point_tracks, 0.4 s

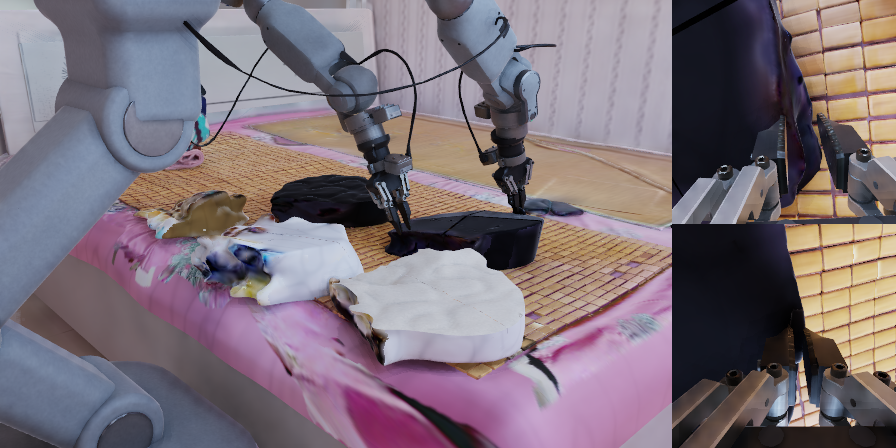R 392 -28 1421, 25 83 50, 79 -47 39, 10. L 137 7 1349, 34 93 11, -76 34 -55, 21. Camera 497, 0 -95 -32
0: (512.0, 161.9, 1.361)
1: (513.9, 214.2, 1.415)
2: (523.3, 207.8, 1.426)
10: (383.9, 171.7, 1.335)
11: (396.3, 230.7, 1.338)
12: (410.3, 223.8, 1.360)

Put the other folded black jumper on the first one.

0: (512.1, 162.0, 1.361)
1: (515.5, 213.2, 1.417)
2: (521.9, 208.9, 1.425)
10: (383.9, 172.0, 1.334)
11: (400.1, 229.2, 1.342)
12: (407.0, 225.8, 1.353)
